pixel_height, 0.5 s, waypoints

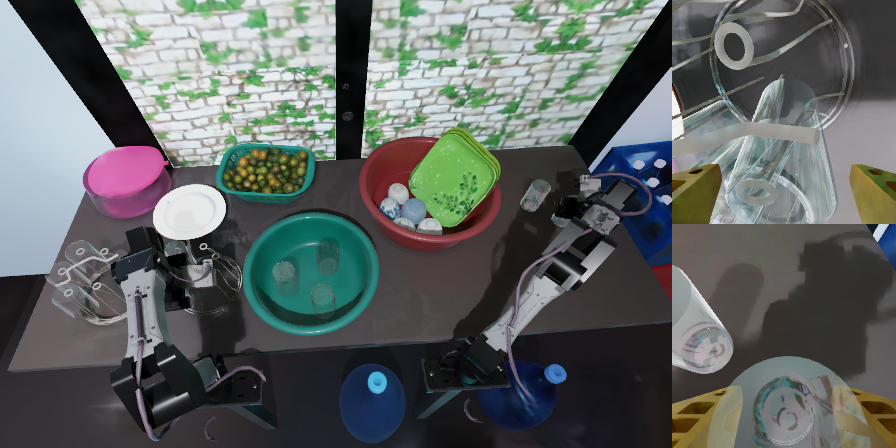R 699 907 682, 16 67 72, 98 -5 -18, 52. L -413 836 401, -7 95 31, 17 32 -93, 76. Camera 995, -2 82 57, 100 3 0

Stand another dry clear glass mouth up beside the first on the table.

R568210075497501502460 L183283159500499503499
